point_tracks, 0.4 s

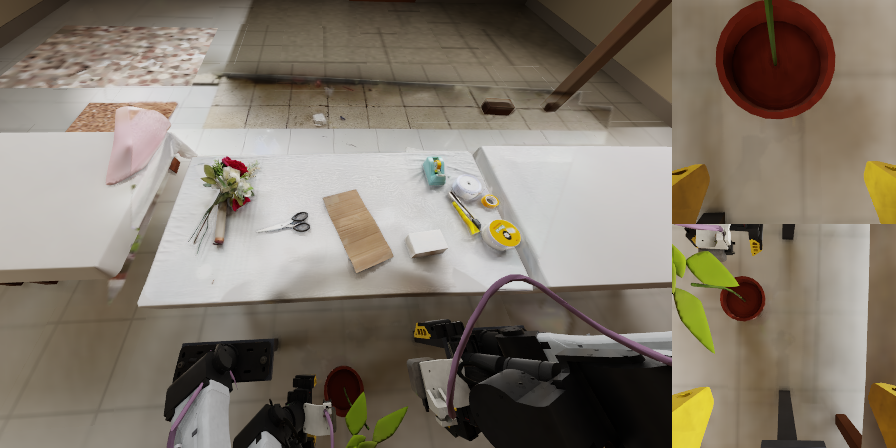R 170 262 366, -45 41 80, -10 -91 41, 94. L -66 513 560, 39 43 81, 5 87 -49, 93. Camera 971, 3 -45 -89
0: (500.0, 380.2, 0.270)
1: (437.7, 405.3, 0.343)
2: (419.9, 331.2, 0.389)
10: (287.7, 421.2, 0.462)
11: (312.5, 432.9, 0.533)
12: (312.7, 380.0, 0.588)

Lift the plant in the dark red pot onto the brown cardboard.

0: (509.6, 434.0, 0.257)
1: (431.7, 447.0, 0.324)
2: (421.7, 362.8, 0.373)
10: (288.8, 409.4, 0.514)
11: (315.3, 421.4, 0.580)
12: (314.6, 373.2, 0.635)
